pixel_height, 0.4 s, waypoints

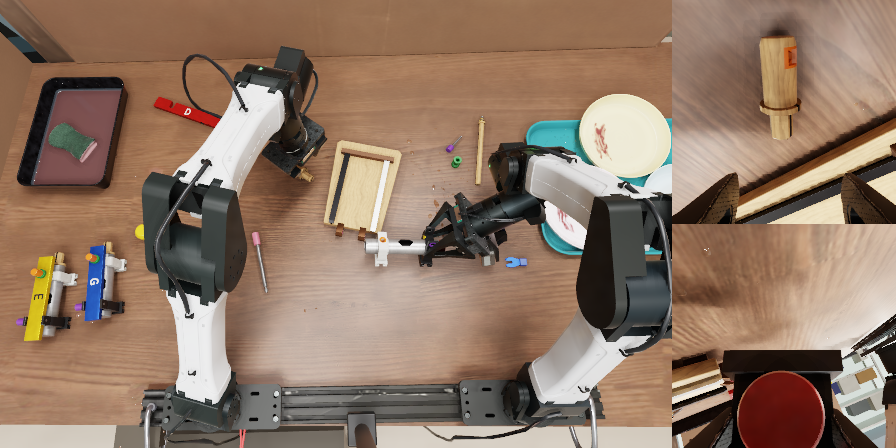R 153 718 208, -77 60 -24, 0 -37 -93, 42. L -80 713 372, 13 99 4, 63 -11 77, 49. Camera 795, -2 95 32, 100 3 0

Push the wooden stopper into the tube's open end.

R431244077500500500458 L304166072498499502499
